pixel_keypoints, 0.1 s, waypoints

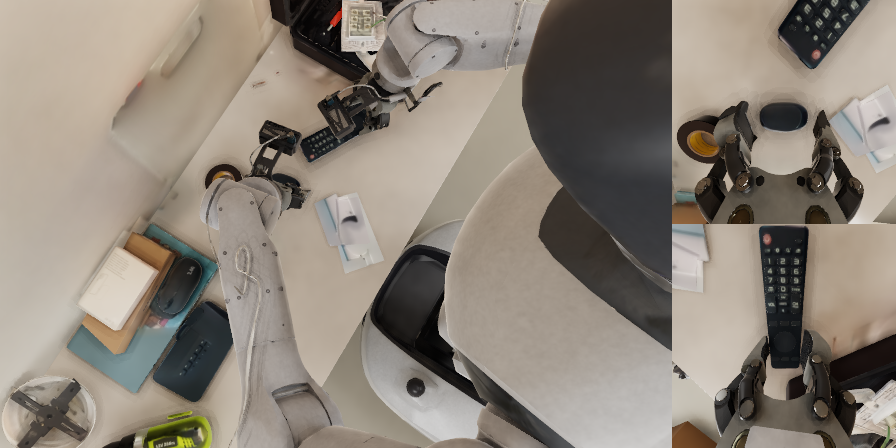R 40 -198 970, -36 36 86, -50 -85 14, 44. L -99 -74 966, 16 -23 96, 93 36 -7, 83. Camera 954, 0 -17 -99

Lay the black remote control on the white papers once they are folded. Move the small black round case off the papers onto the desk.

R559303496531363499526349493 L430458495473456495422426495
